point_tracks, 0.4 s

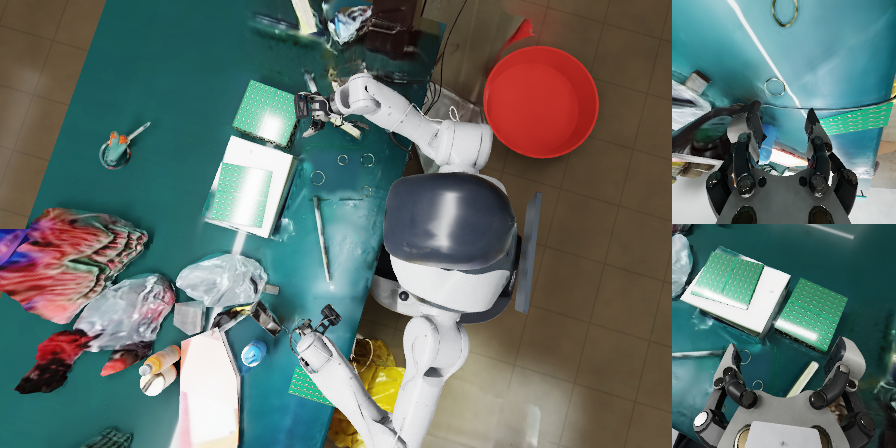R -116 -350 1283, -80 12 59, -11 -99 5, 121. L -90 384 1378, -13 4 99, 68 73 6, 56. Camera 1505, 0 -7 -100
0: (329.4, 106.6, 1.212)
1: (302.9, 138.5, 1.280)
2: (298.4, 96.5, 1.287)
10: (313.0, 341.6, 1.260)
11: (317.8, 340.6, 1.381)
12: (303.1, 325.2, 1.376)

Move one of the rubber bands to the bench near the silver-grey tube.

10: (308.4, 335.0, 1.295)
11: (312.1, 338.0, 1.413)
12: (300.1, 320.9, 1.414)
